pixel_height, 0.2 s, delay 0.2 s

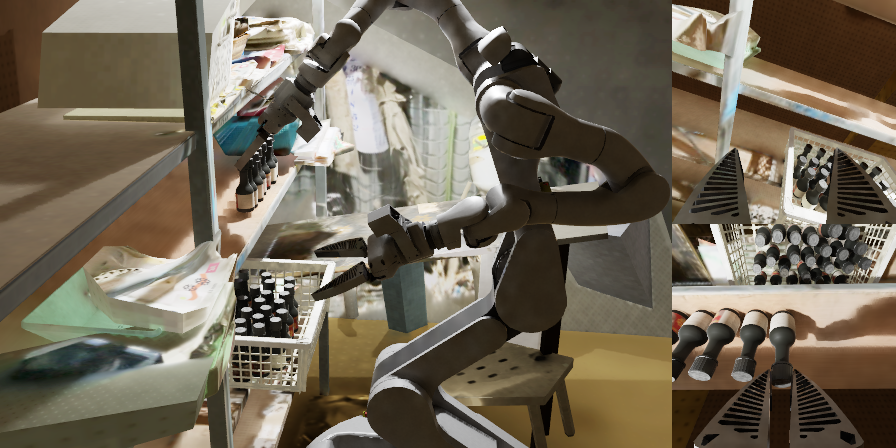R -227 518 1857, -63 77 9, -13 1 -99, 26. L -35 650 1481, -91 39 14, 2 -31 95, 119. Camera 652, 0 34 94, 100 0 0

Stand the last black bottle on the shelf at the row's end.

R242166125500500500489 L319274002500500500499
